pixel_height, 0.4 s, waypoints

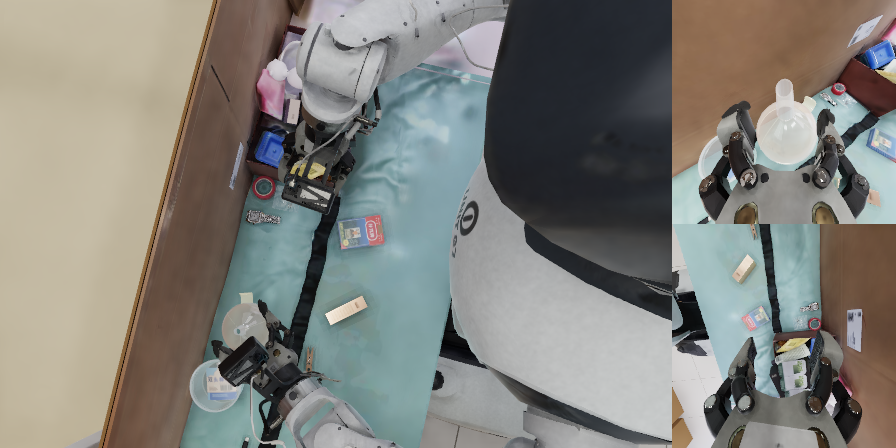R -39 914 213, -19 88 -44, -94 -3 33, 78. L -159 988 -12, -65 31 69, 73 -2 69, 83. Camera 1148, 0 99 16, 100 0 0

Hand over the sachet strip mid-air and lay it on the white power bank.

R318149229537489487501 L214363147499477501494
